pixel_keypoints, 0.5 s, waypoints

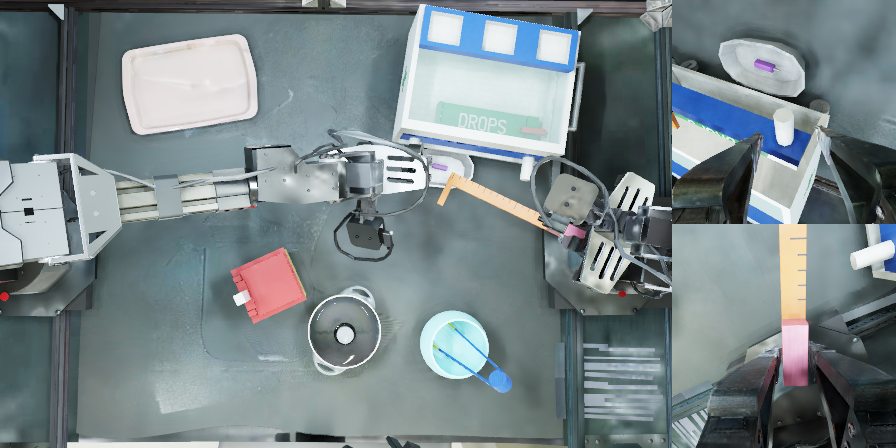R 332 11 718, -19 -2 98, 44 -89 6, 18. L 106 -105 775, 50 -21 84, -87 -12 48, 40. Camera 861, 3 -6 -100

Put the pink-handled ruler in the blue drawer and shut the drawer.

R799471505734489506737469504 L544405532557392529595395527
